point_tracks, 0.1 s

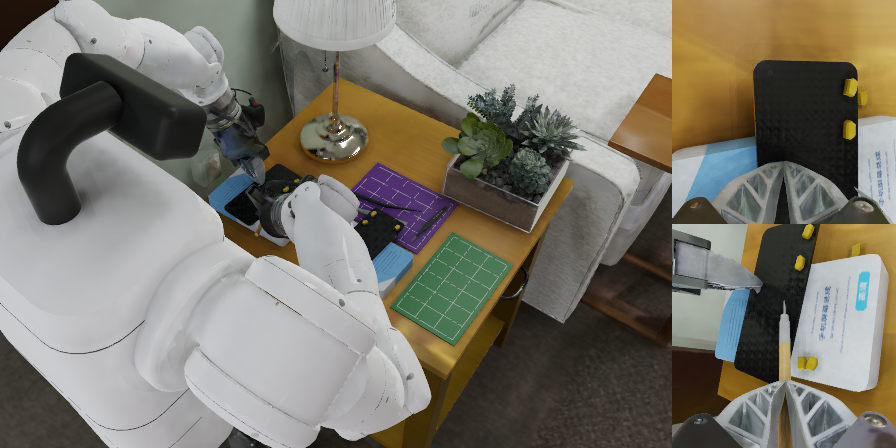R -133 -9 1324, -37 0 93, 71 64 28, 7. L -156 -89 1434, 35 68 65, 72 25 -65, 0. Camera 1089, 0 -64 -77
0: (284.0, 218.9, 1.212)
1: (259.1, 214.7, 1.320)
2: (270.0, 224.2, 1.327)
10: (232.3, 134.9, 1.356)
11: (261.9, 181.1, 1.427)
12: (255.5, 179.0, 1.440)

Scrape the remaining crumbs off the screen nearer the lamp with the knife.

0: (291.1, 204.3, 1.236)
1: (267.8, 202.4, 1.345)
2: (275.6, 209.2, 1.350)
10: (232.4, 134.8, 1.356)
11: (261.9, 181.1, 1.427)
12: (255.5, 179.0, 1.440)
